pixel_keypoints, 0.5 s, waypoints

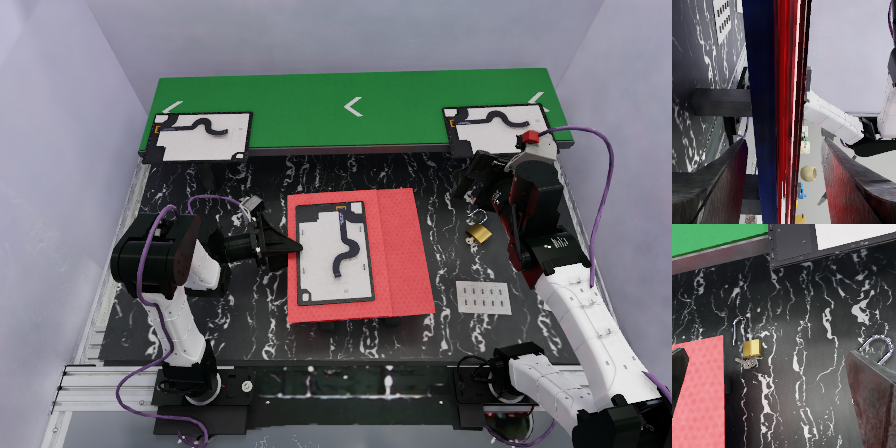R 276 -88 843, -5 -66 75, 96 18 23, 90. L -82 57 930, 97 -19 12, 0 -54 -84, 41. Camera 952, -3 -51 -86

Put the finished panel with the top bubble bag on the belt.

R664492500 L405556499462530501463548496
